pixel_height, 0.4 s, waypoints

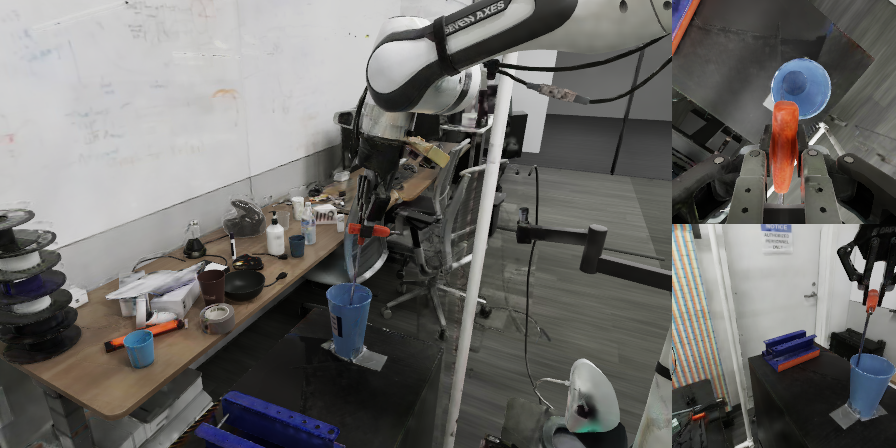R 53 298 716, -16 99 -3, -16 0 99, 19. Camera 581, 0 37 93, 100 0 0

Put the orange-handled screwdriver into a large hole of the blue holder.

R357203346502504481481
